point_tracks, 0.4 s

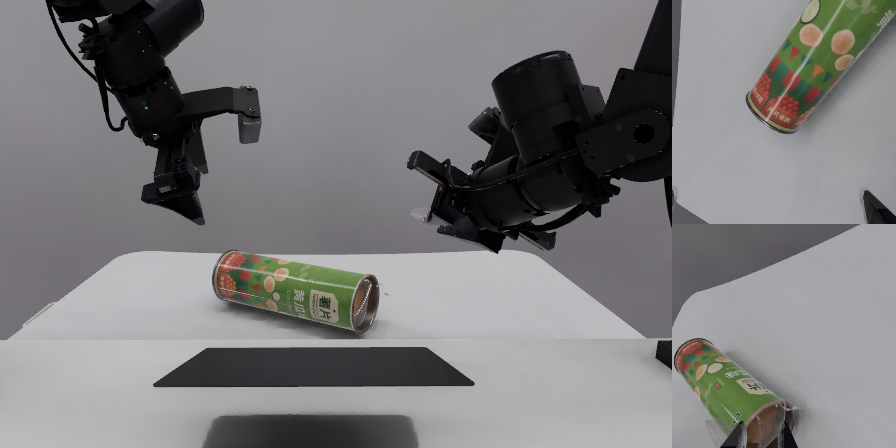R 108 0 579, -43 24 87, 83 48 28, 16. L -155 -38 611, 23 70 67, 14 66 -74, 88. Camera 267, 0 -97 -23
0: (519.3, 191.8, 0.474)
1: (424.3, 216.3, 0.574)
2: (450.6, 232.3, 0.584)
10: (148.8, 98.0, 0.530)
11: (195.8, 221.5, 0.571)
12: (200.0, 162.2, 0.651)

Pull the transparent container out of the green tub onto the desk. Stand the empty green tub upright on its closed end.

0: (497.3, 216.3, 0.470)
1: (401.8, 238.3, 0.566)
2: (427.4, 256.5, 0.576)
10: (200.6, 101.7, 0.552)
11: (213.3, 228.4, 0.579)
12: (244.6, 175.5, 0.664)
